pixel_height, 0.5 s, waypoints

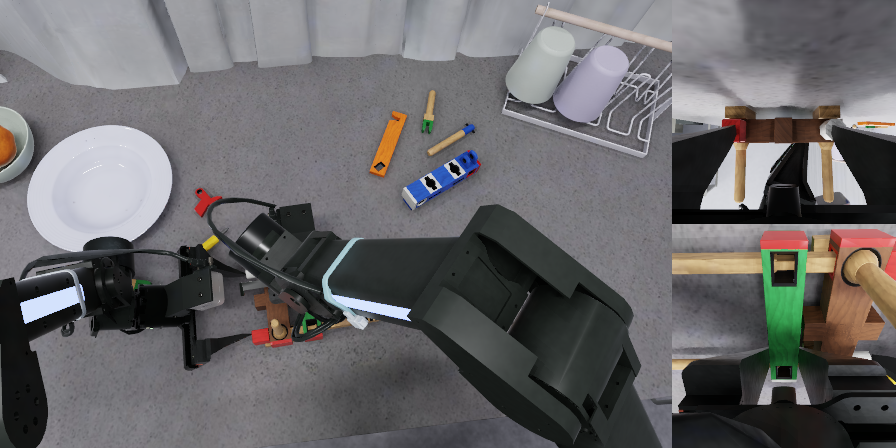R -40 717 212, -6 94 33, -99 -1 -16, 26. L -135 726 171, 85 51 14, -16 -1 99, 88. Camera 756, 1 92 38, 100 -1 0

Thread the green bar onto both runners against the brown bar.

R300277039500500500474 L240305030500500500501
